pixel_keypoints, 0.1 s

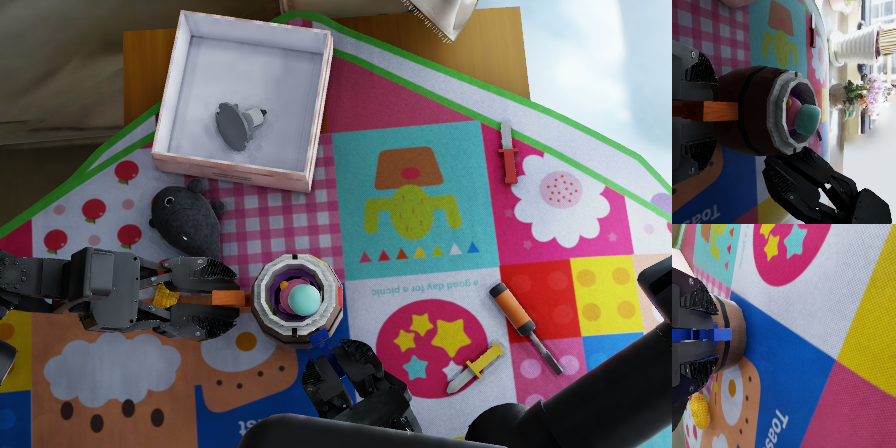R -4 154 1042, -34 -41 85, -86 49 -11, 10. L -124 88 1057, 88 11 46, 1 97 -24, 16. Camera 1115, 0 -23 -97

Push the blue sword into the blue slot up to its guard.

R533787501501687500486701501 L290603500392627502393601498
